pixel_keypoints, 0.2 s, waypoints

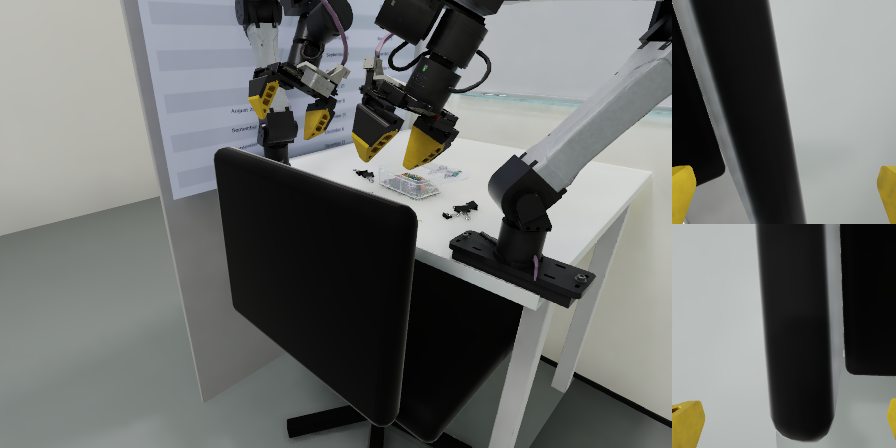R 75 -93 549, -43 79 43, 71 0 71, 94. L -87 -177 695, -26 96 -4, -72 -22 -66, 94. Camera 330, 0 -90 -43

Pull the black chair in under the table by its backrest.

R602276500527390501577405506 L470251499425329496479366501
